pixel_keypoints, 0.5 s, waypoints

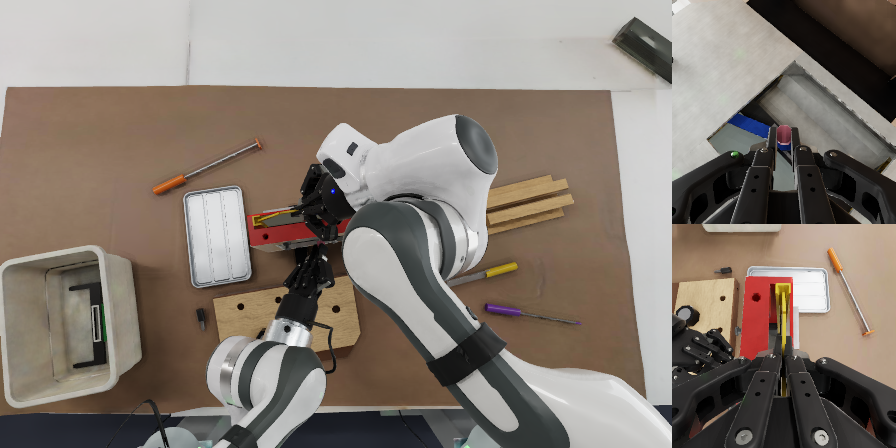R -66 -22 625, -62 18 76, -16 -98 11, 4. L -35 56 742, 28 -81 51, -72 18 68, 15. Camera 885, 3 -13 -99

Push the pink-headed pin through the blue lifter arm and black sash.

R506456500464489500462473499 L465614502480536495486535509
